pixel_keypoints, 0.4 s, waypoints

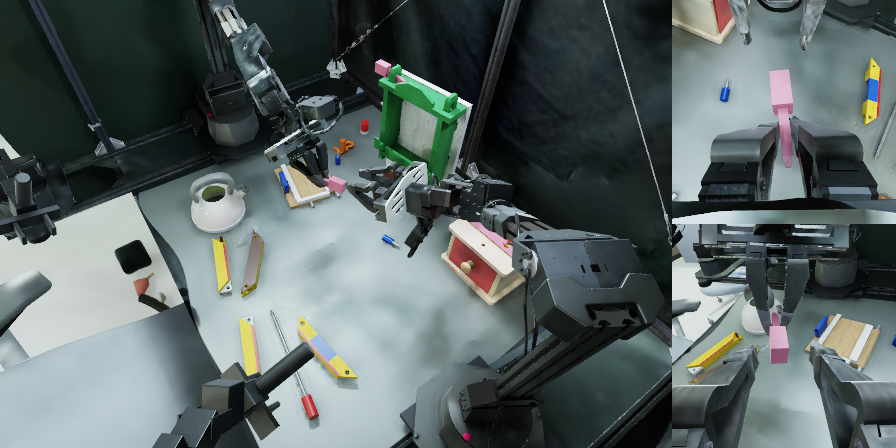R 39 -81 825, -81 -19 56, 56 -54 63, 37. L -25 -85 867, 53 83 20, -55 51 -66, 7. Camera 794, -1 -65 -76

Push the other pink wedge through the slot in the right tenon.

R570466523505461517522439522 L454356500484439502490432497
